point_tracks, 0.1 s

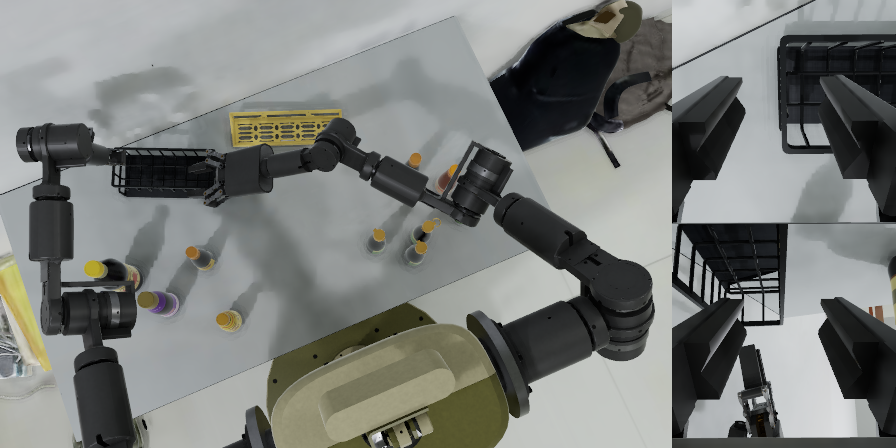R -301 -90 1397, -82 10 56, -1 98 -19, 42. L -494 -139 1404, 1 -3 100, 100 2 -1, 42. Camera 1503, 0 -18 -98
0: (236.5, 173.9, 1.329)
1: (195.7, 168.0, 1.402)
2: (194.3, 196.2, 1.391)
10: (83.4, 155.0, 1.284)
11: (120.1, 159.4, 1.404)
12: (91.3, 159.0, 1.405)

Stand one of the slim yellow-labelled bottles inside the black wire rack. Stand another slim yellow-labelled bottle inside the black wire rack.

0: (245.0, 168.6, 1.335)
1: (203.5, 163.5, 1.408)
2: (201.4, 191.7, 1.392)
10: (83.9, 155.9, 1.286)
11: (120.9, 160.4, 1.406)
12: (91.6, 159.9, 1.407)
